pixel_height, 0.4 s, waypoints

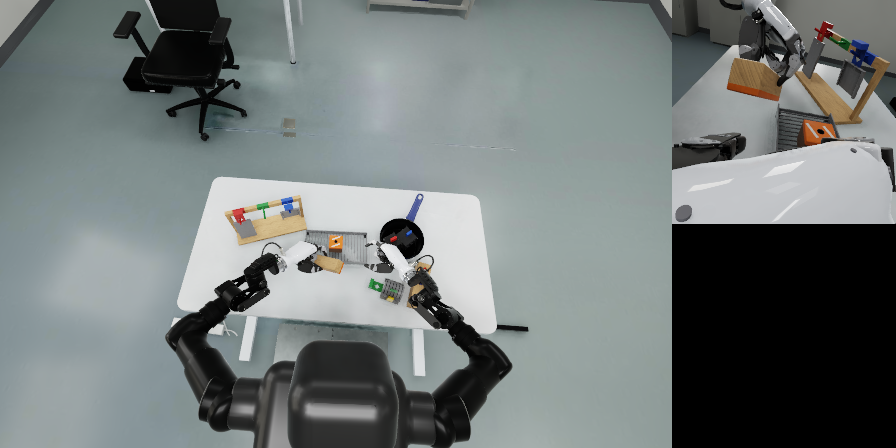R 127 1046 382, -97 24 10, 4 -22 98, 60, tips -52 97 196, -53 189 183, -63 128 153, -84 130 144, -104 131 134. L -26 1069 364, 84 48 -25, 35 -13 93, 41, tips 39 121 193, 43 186 194, 56 130 159, 76 134 150, 96 137 141. Camera 1147, 2 90 43, 100 -2 0

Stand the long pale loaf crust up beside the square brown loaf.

R361259100499506515505t500501500i500499500 L328261088498497491459t500499500i500500500
